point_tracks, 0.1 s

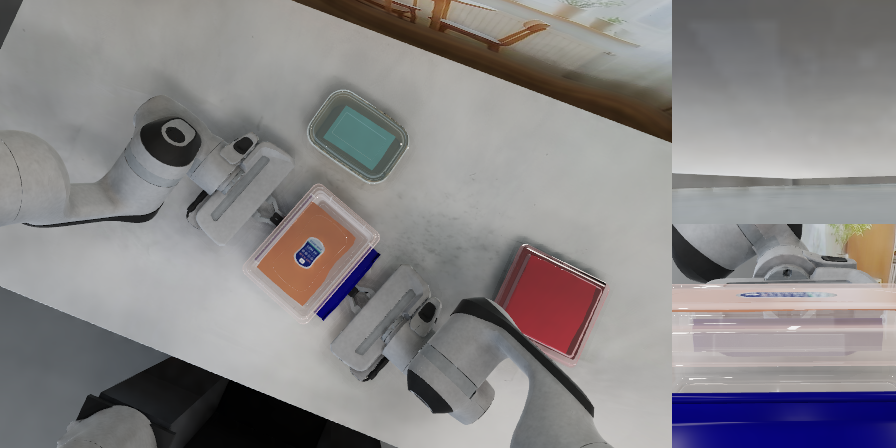R 29 119 940, -71 -62 33, 67 -74 5, 0. L -108 -10 948, 74 65 18, 65 -75 4, 0. Camera 973, 0 -9 -100
0: (403.6, 338.0, 0.900)
1: (348.8, 295.6, 0.940)
2: (356.3, 287.1, 0.941)
10: (223.5, 173.4, 0.926)
11: (279.3, 214.0, 0.948)
12: (271.9, 222.5, 0.947)

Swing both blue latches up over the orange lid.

0: (404.6, 338.5, 0.898)
1: (349.6, 296.1, 0.939)
2: (357.1, 287.7, 0.940)
10: (222.0, 173.6, 0.925)
11: (277.0, 215.2, 0.950)
12: (269.4, 223.5, 0.949)
